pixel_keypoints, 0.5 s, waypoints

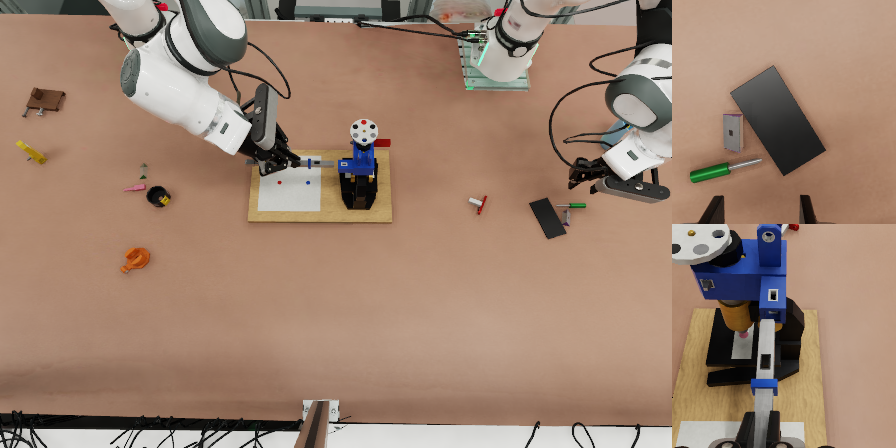R -94 -140 807, 62 26 74, -1 95 -33, 12. L 600 -91 880, -1 32 95, -97 -25 7, 50. Camera 936, 0 -32 -95

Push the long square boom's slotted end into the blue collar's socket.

R422375501464403499464415503 L782409500733439500759449500
